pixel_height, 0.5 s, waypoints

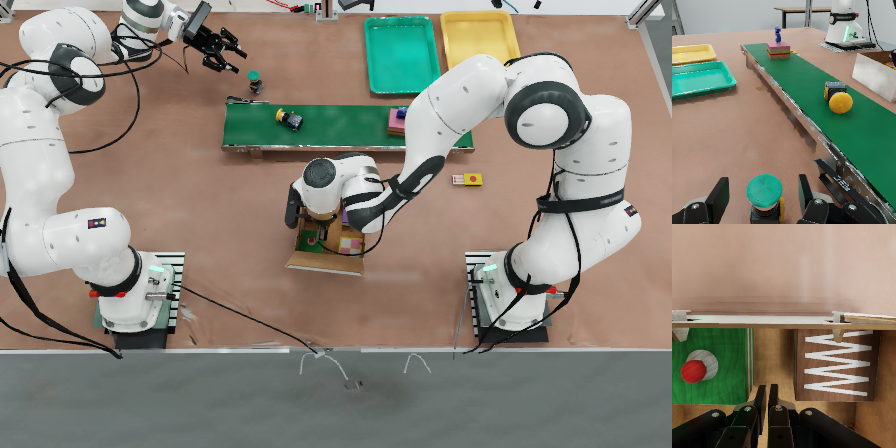R -18 1083 364, 0 100 0, 10 0 99, 7. L -291 1003 887, 84 44 -31, -34 0 -94, 61. Camera 1124, 1 95 33, 100 -1 0

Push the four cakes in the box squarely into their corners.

R324227038500500500501 L240063121500500500499
